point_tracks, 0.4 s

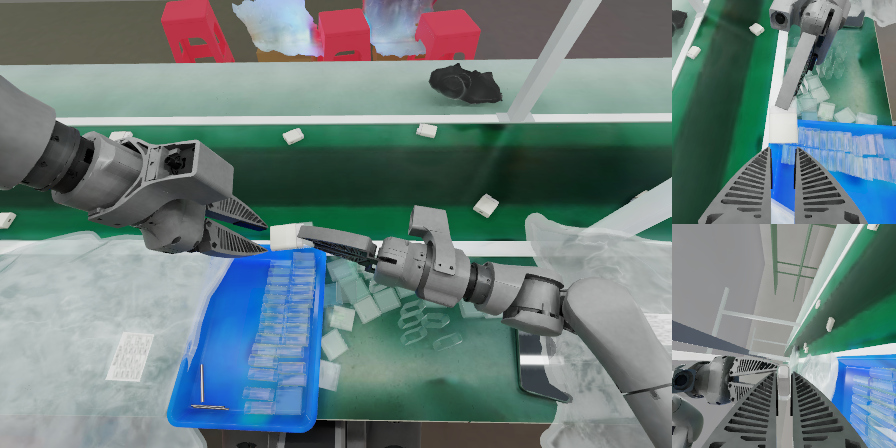R -43 20 458, -95 -25 16, 6 37 93, 17. L -124 22 450, 42 30 85, 8 93 -37, 30. Camera 585, -2 -52 -85
0: (382.8, 256.7, 0.438)
1: (307.3, 232.2, 0.441)
2: (310.7, 240.1, 0.475)
10: (192.1, 211.7, 0.348)
11: (256.9, 253.2, 0.441)
12: (257.5, 222.9, 0.459)

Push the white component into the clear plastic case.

0: (382.8, 256.7, 0.439)
1: (307.5, 232.7, 0.443)
2: (310.6, 239.8, 0.474)
10: (198.4, 210.9, 0.348)
11: (261.8, 252.2, 0.441)
12: (262.3, 222.8, 0.460)
